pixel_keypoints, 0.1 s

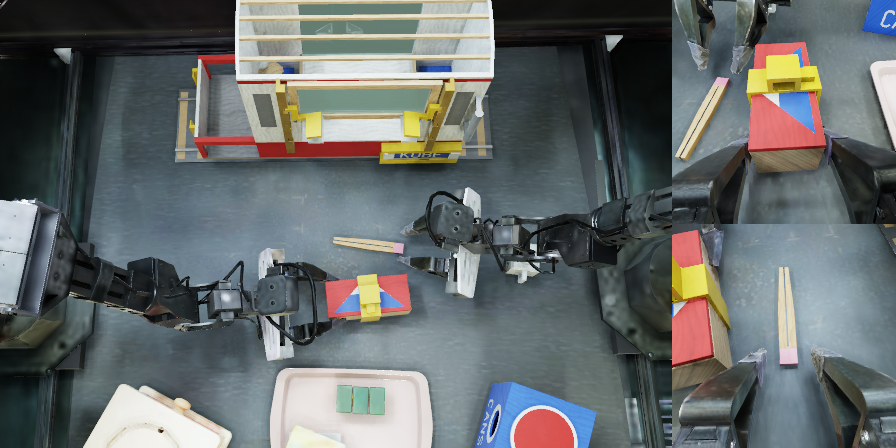R 106 33 974, -82 5 57, 13 -95 27, 33. L -1 112 946, 92 1 40, 10 96 -26, 52. Camera 976, 0 -26 -96

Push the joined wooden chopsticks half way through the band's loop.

R637535509561562509565516508 L420619500500630506498599495
